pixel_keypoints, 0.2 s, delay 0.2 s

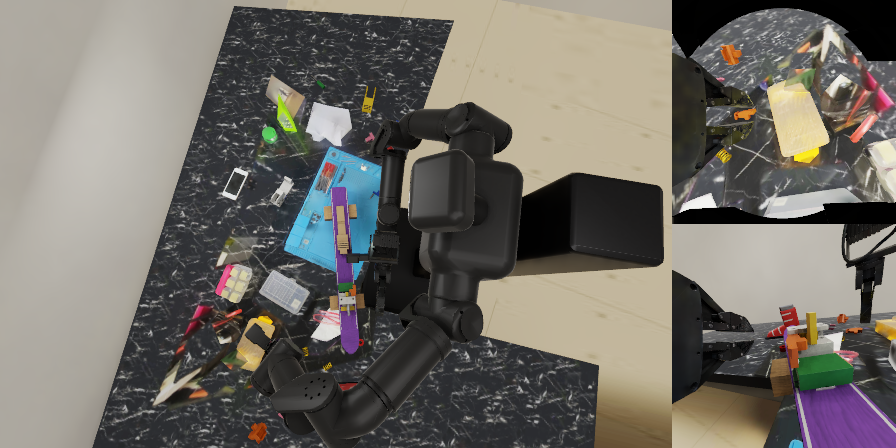R 149 300 1136, -6 99 11, 11 -11 99, 17. L -207 466 1125, -25 42 87, 58 -65 48, 30. Camera 1259, 0 -19 -98

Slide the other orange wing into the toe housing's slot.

R546579500543633495543625504 L444703506446696507434719503
